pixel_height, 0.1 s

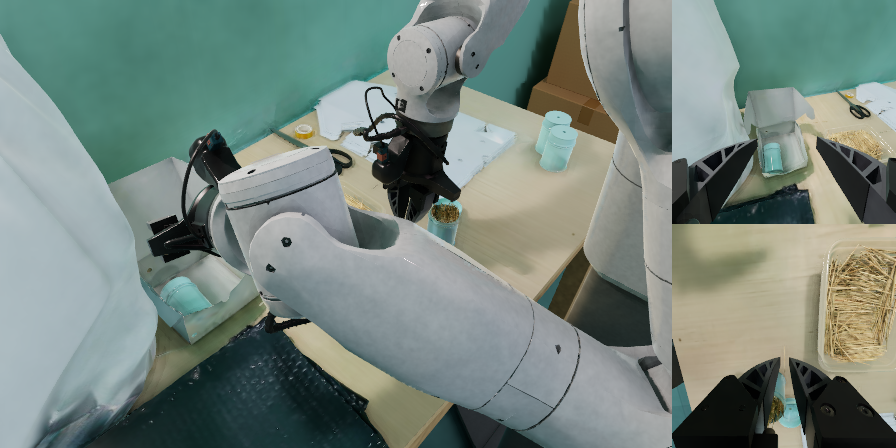R 110 536 596, -7 100 -5, -67 0 75, 12. L -141 394 438, -44 57 69, 84 0 54, 80. Camera 616, 0 68 73, 100 0 0

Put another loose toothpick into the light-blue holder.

R408218073500498500501
